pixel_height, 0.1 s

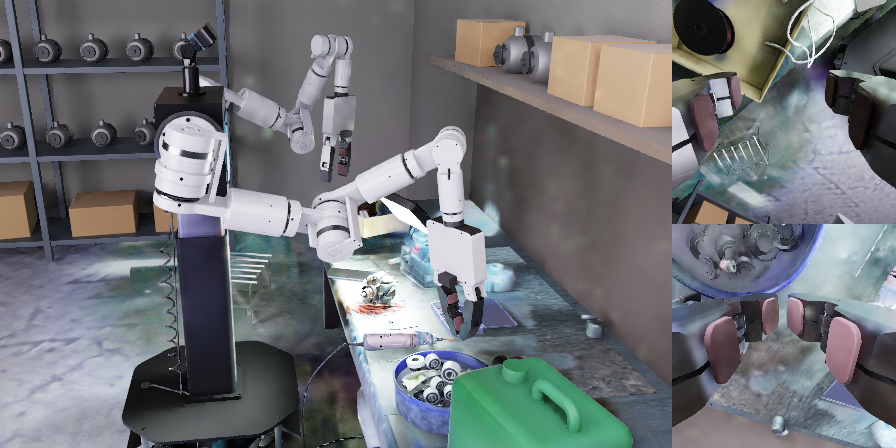R 302 793 1408, 13 99 0, -48 6 88, 22. L -5 655 2290, -7 100 -4, -54 -7 -84, 102. Camera 914, 0 34 94, 100 0 0

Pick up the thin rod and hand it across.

R463333122499500500506 L335176259500500500500
